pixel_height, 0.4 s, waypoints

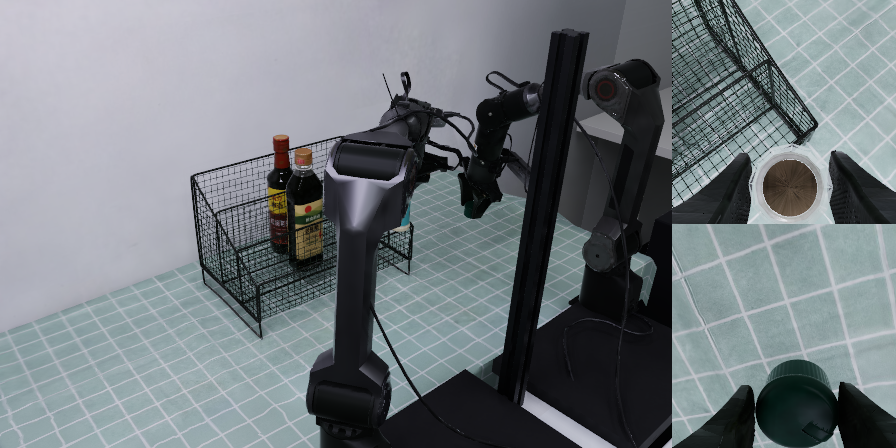R 286 624 1231, -11 98 14, 33 17 -93, 40. L 117 493 1071, 3 77 63, 100 -1 -3, 35. Camera 735, 0 48 88, 100 0 0

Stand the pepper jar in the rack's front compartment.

R457217098495497508460 L345185242498460500465
